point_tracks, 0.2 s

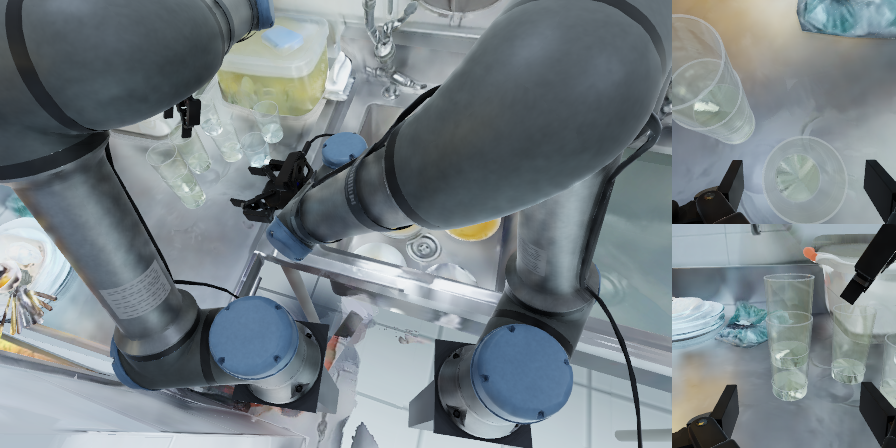R -203 -82 804, -92 -17 35, 32 -83 45, 81. L -373 -227 875, -31 73 61, -66 -62 41, 82. Camera 764, -7 -50 -86
0: (290.9, 193.6, 0.762)
1: (231.4, 204.9, 0.781)
2: (251.7, 168.0, 0.827)
10: (179.9, 77.8, 0.802)
11: (166.8, 116.4, 0.896)
12: (187.9, 138.7, 0.854)

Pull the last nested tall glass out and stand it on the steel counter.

0: (290.9, 193.5, 0.762)
1: (231.3, 205.0, 0.781)
2: (251.7, 167.9, 0.827)
10: (166.6, 66.7, 0.745)
11: (154.1, 109.0, 0.839)
12: (176.2, 132.8, 0.797)
